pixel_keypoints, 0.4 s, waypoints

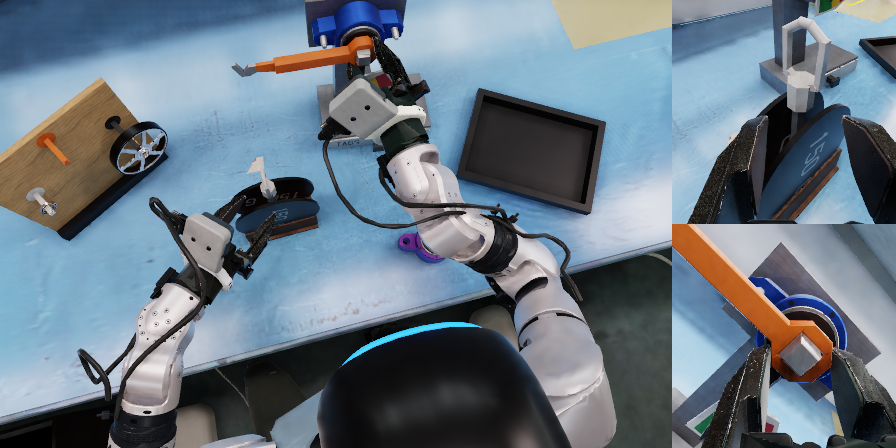R 35 -197 549, -35 -90 27, 68 -44 -59, 33. L -105 -16 604, 48 -74 48, 87 47 -14, 42. Camera 720, 0 -28 -96

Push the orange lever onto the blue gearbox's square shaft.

R569380500524259483536242518 L373569519450480517408445518
